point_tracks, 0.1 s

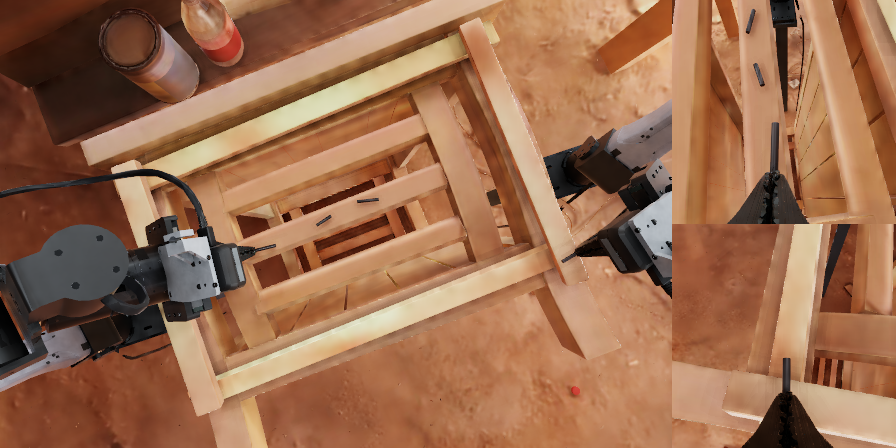R 264 25 466, -55 39 74, -50 -86 8, 3. L -103 33 500, 76 -17 63, 24 97 -3, 3. Camera 811, -2 -5 -100
0: (725.9, 198.1, 0.378)
1: (594.4, 257.1, 0.465)
2: (582.6, 238.3, 0.467)
10: (131.5, 279.9, 0.424)
11: (246.0, 263.2, 0.500)
12: (241.2, 243.5, 0.500)

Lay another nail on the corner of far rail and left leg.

0: (712.1, 201.5, 0.388)
1: (584.9, 253.6, 0.479)
2: (575.1, 237.4, 0.480)
10: (122.9, 282.3, 0.420)
11: (231.9, 253.2, 0.505)
12: (224.7, 237.1, 0.506)
